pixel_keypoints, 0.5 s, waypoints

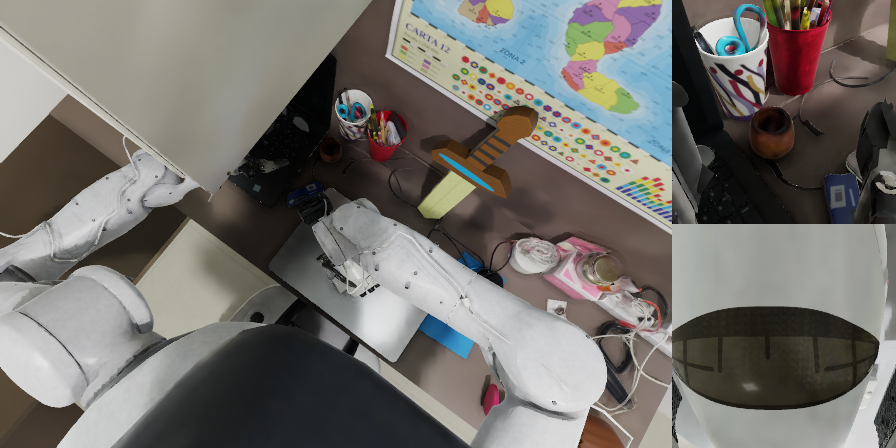R 23 62 808, 0 20 98, 84 -54 11, 103. L -118 -168 719, 94 -31 12, 33 92 -20, 81. Camera 856, 0 -20 -98

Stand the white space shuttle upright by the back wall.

R512531513489563512530522510 L385403500451413499436344501
